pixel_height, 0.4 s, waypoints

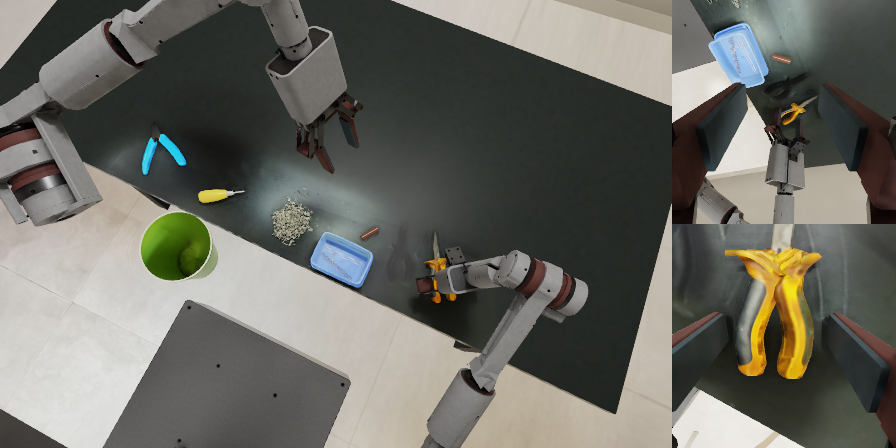R 213 815 113, -2 100 9, 98 0 19, 67. L 6 583 282, 27 93 -25, 67 1 74, 50. Camera 831, 0 96 27, 100 0 0

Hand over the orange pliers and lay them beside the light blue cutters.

R442282014500501500459 L340153248500500500502
